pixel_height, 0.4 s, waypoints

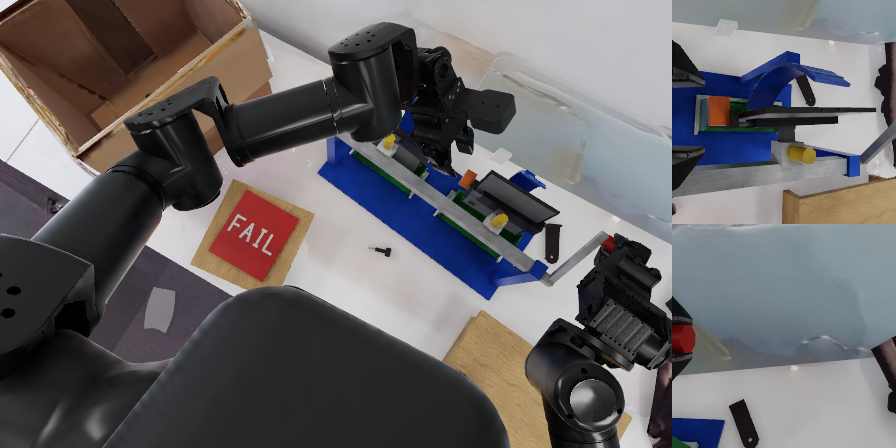R 450 686 100, 46 67 59, -41 74 -53, 20. L 212 716 259, 48 81 -35, -58 -1 -81, 45. Camera 966, 0 98 20, 100 0 0

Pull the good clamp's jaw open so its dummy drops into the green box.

R615248277499501501490 L459159244502500501501
